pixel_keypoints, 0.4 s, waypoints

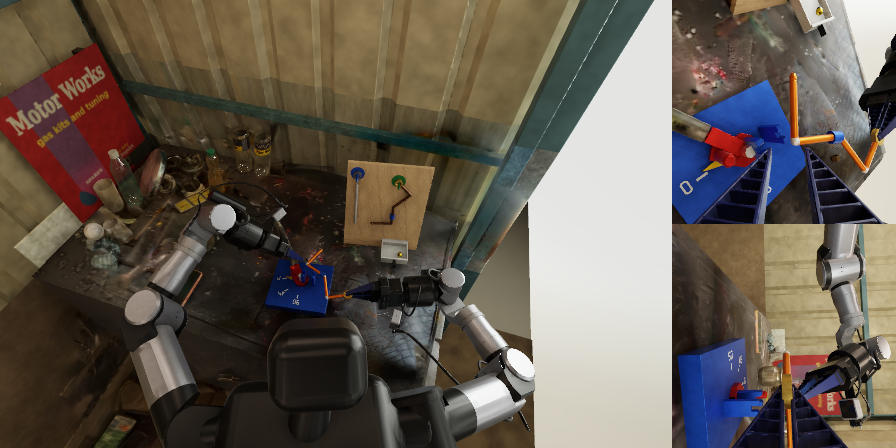R 37 200 1003, -99 11 -6, -3 -63 -77, 7. L -113 102 1059, 73 37 57, 61 3 -80, 30. Camera 1040, 0 -63 -78

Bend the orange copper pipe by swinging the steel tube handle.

R554597500513607497513602503 L440536514476556517468554510
